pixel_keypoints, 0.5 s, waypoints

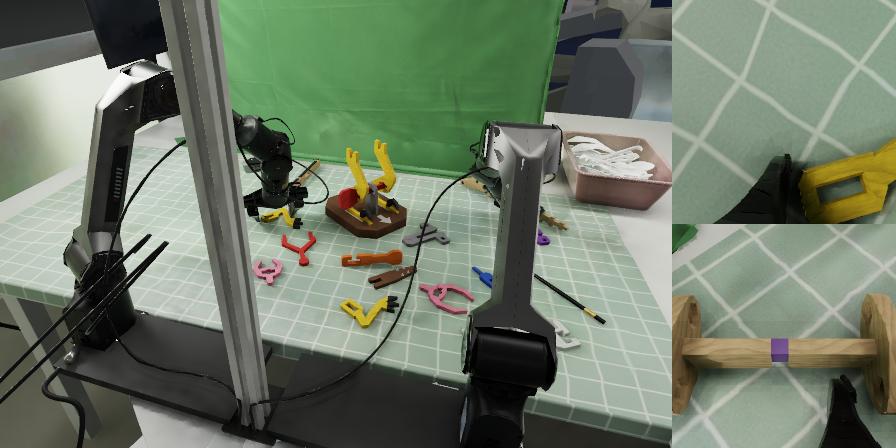R 431 -30 1003, 58 39 72, 56 45 -69, 33. L -145 -27 1010, -15 46 88, 95 -17 25, 74. Camera 531, 0 -84 -54

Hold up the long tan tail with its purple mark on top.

R671446500677474497694487502 L440442500459477501418488499
